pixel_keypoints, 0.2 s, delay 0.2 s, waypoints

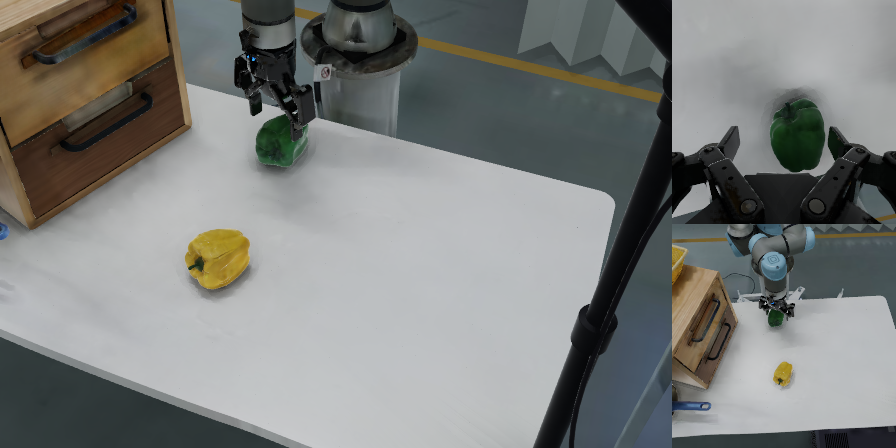R -96 -158 1286, 0 68 73, -74 -49 46, 88. Camera 929, 0 -68 -73

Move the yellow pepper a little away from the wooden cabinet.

R392370402425493404377434414
